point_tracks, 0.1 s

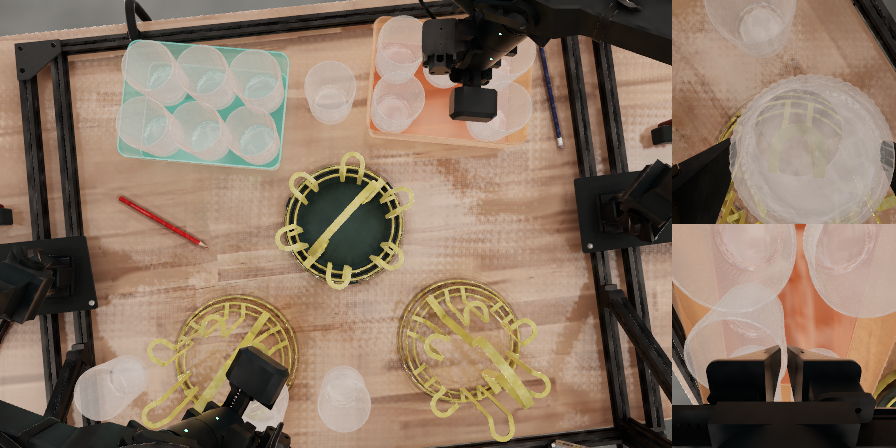R 183 -233 724, -15 4 99, -4 100 -5, 4. L -107 245 597, 24 18 95, -48 88 -5, 70. Camera 799, 1 -4 -100
0: (492.4, 37.8, 0.606)
1: (455.6, 63.9, 0.725)
2: (455.2, 79.2, 0.724)
10: (203.1, 442.4, 0.483)
11: (234.0, 450.1, 0.595)
12: (268.6, 386.2, 0.599)

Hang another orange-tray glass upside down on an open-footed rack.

0: (492.3, 37.6, 0.606)
1: (455.6, 65.2, 0.725)
2: (455.2, 78.0, 0.724)
10: (206.2, 439.6, 0.491)
11: (238.0, 442.5, 0.604)
12: (267.2, 388.5, 0.608)
